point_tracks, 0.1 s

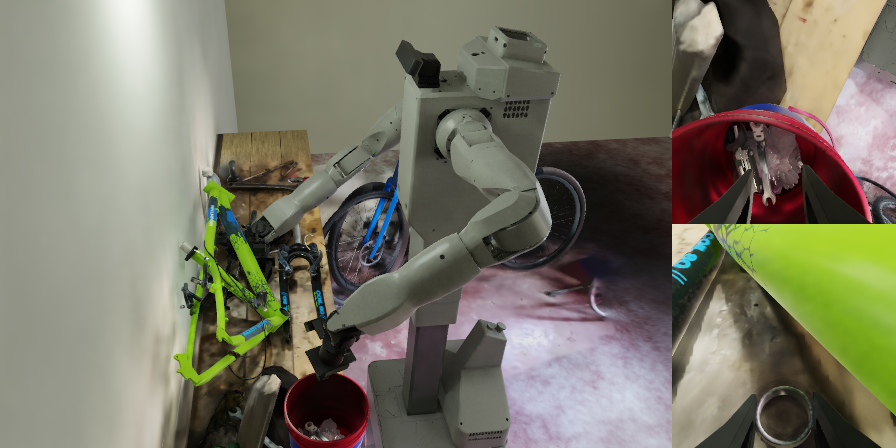R -262 205 2035, 5 84 -54, -100 2 -7, 34. L -28 360 1430, -19 64 74, 87 -24 43, 30. Camera 1332, 0 -83 -56
0: (260.6, 253.4, 2.100)
1: (267.9, 283.5, 2.037)
2: (252.1, 283.8, 2.033)
10: (333.6, 349.1, 1.340)
11: (333.5, 369.4, 1.440)
12: (315.2, 376.8, 1.419)

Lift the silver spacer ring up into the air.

0: (260.7, 251.4, 2.103)
1: (266.0, 281.5, 2.040)
2: (253.7, 281.7, 2.037)
10: (331.9, 332.8, 1.352)
11: (329.5, 353.9, 1.453)
12: (310.7, 360.1, 1.430)
